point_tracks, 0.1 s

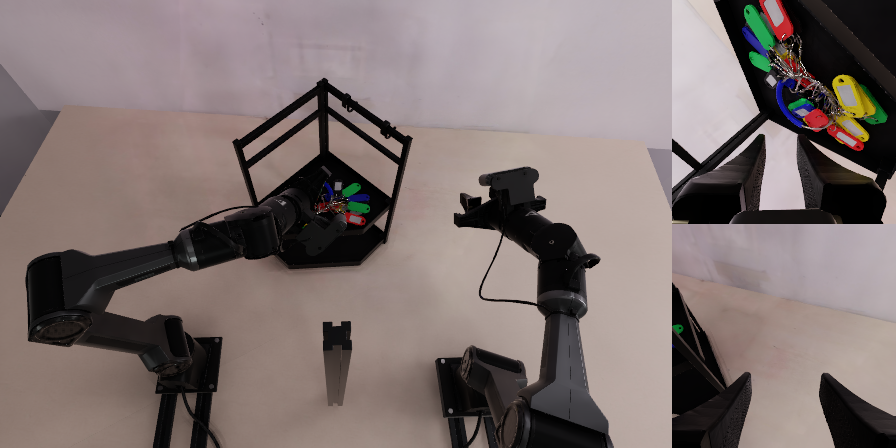R 272 -52 777, -20 -42 89, 97 -19 13, 53. L -55 -57 791, 21 -29 93, -67 65 36, 24. Camera 911, 1 -50 -87
0: (517.2, 222.5, 0.671)
1: (461.5, 200.0, 0.772)
2: (497.4, 192.8, 0.782)
10: (287.4, 210.9, 0.679)
11: (300.4, 202.1, 0.799)
12: (315.1, 186.7, 0.783)

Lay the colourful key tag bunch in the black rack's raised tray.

done
